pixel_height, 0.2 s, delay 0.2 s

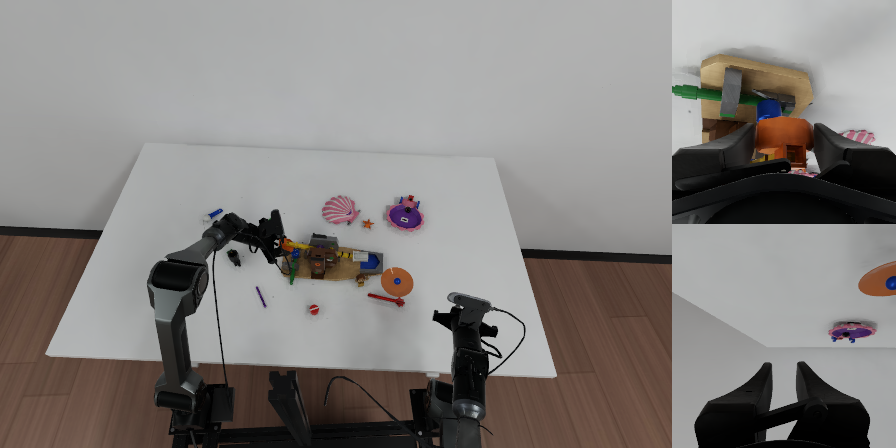R 342 878 359, 27 58 77, -95 6 29, 19. L -134 974 595, 56 79 24, -28 -10 95, 48. Camera 1053, 2 82 57, 100 -3 0

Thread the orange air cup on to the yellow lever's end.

R463308175500500500499 L286246077497506499495
